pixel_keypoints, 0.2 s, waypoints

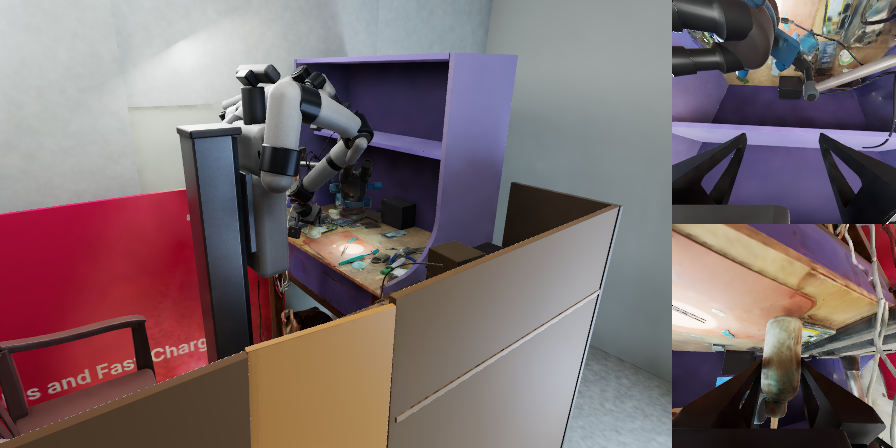R -81 -4 1566, 34 47 81, -86 -20 47, 43. L 38 -328 1458, 47 68 56, -59 -23 77, 89. Camera 613, 0 -94 -34

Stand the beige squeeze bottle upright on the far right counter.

R469472501488498502477494499 L495316500503359497520361503
